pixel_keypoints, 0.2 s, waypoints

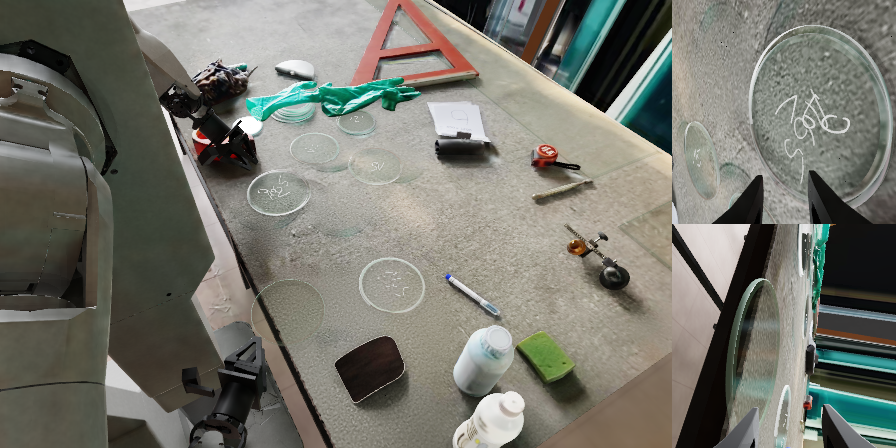R -147 231 793, 20 -61 76, 3 -77 -63, 34. L -216 -154 1076, 68 66 33, -70 45 56, 24. Camera 804, 0 -65 -76

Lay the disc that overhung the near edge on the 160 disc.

R400782537425701528422678520 L394350496422410504436396498
